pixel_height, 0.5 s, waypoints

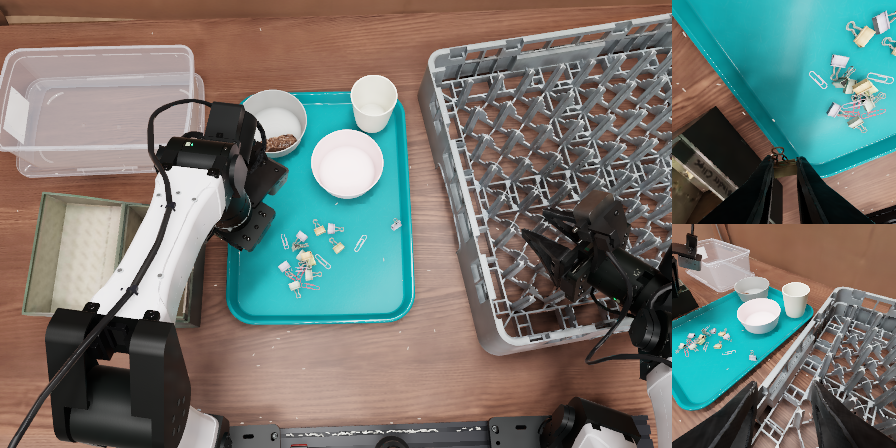R 260 702 219, -62 40 67, 74 1 67, 39. L -146 792 242, 0 100 1, 86 0 -51, 18. Camera 906, -1 95 30, 100 1 0

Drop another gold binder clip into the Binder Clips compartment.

R540227204500500500501 L184232123498475500496
